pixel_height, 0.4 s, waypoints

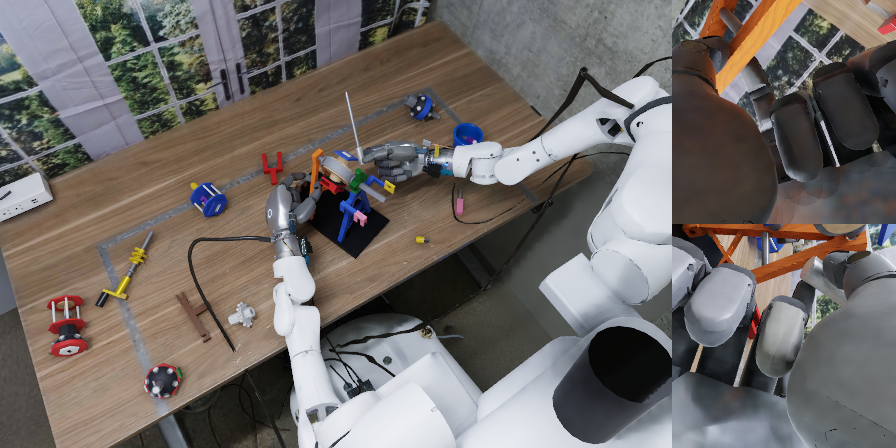R 64 925 703, -90 -12 -42, 33 -82 -47, 12, tips -53 -144 232, -53 -164 233, -24 -130 145, -1 -129 144, 15 -131 138. L -51 969 673, 65 26 71, -75 6 66, 10, tips -51 159 218, -51 177 218, -26 152 124, -7 162 127, 13 158 114. Camera 1093, 0 87 50, 100 0 0

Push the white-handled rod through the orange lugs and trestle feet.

R363159168500500500488t500500500r500500500 L318182124500500500490t500500500
